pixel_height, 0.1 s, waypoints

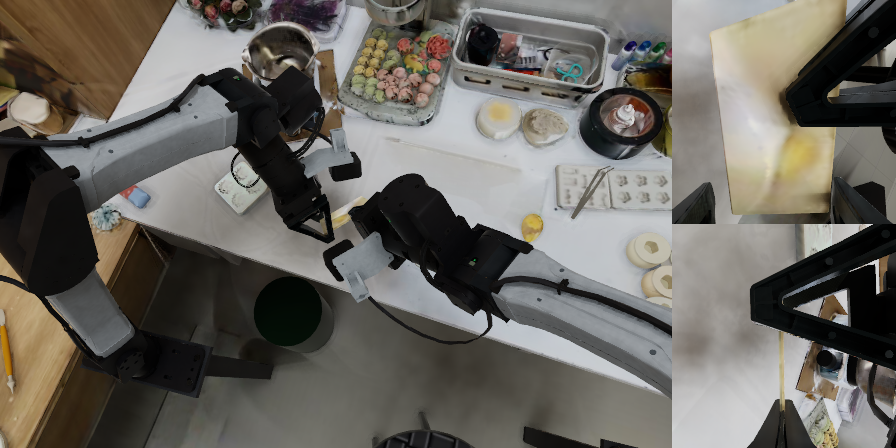R -46 629 238, -62 60 51, -39 -79 47, 1. L -100 648 232, 41 80 -44, 29 -57 -76, 58. Camera 742, -12 94 33, 99 12 0

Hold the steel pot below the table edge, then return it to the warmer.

R358214113500501500499 L307198150506489488501
